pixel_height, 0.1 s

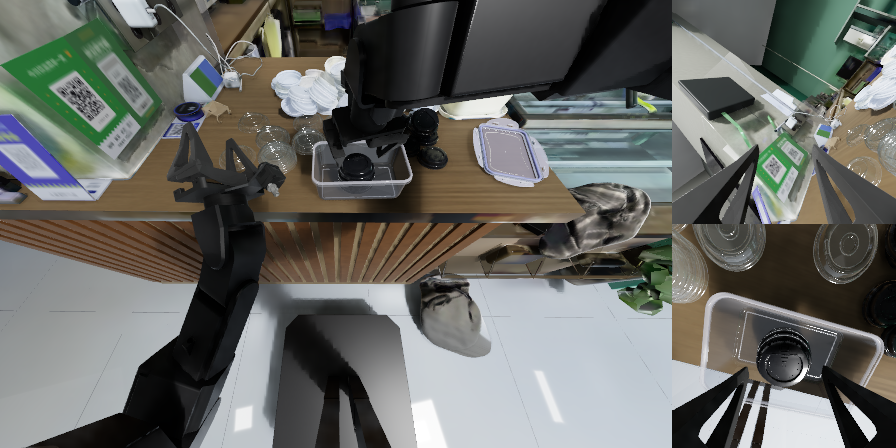R 44 257 303, -5 98 20, 95 -1 30, 84. L -188 181 252, -23 -46 85, 38 77 52, 60. Base. Camera 338, -1 87 50, 100 1 0

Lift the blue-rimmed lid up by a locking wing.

R363141113502500499492 L212140157500500500501 B500500500
